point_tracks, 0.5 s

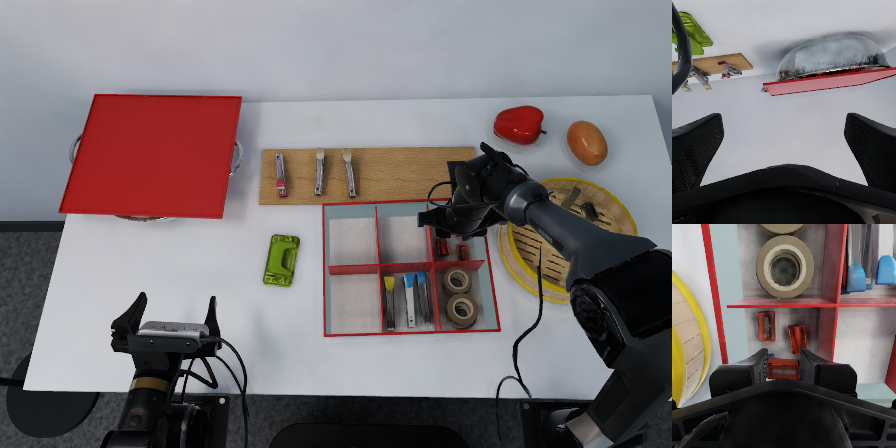R 211 16 858, 4 38 93, -100 3 3, 32. L -243 122 733, 1 -71 70, -100 -6 -5, 100. Camera 854, -5 -38 -92
0: (468.4, 205.7, 0.747)
1: (468.6, 232.8, 0.857)
2: (439.3, 233.5, 0.859)
10: (155.9, 377.3, 0.649)
11: (137.7, 301.7, 0.730)
12: (216.9, 305.9, 0.735)

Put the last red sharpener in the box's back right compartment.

0: (470.1, 205.7, 0.745)
1: (474.9, 233.5, 0.854)
2: (436.9, 234.6, 0.857)
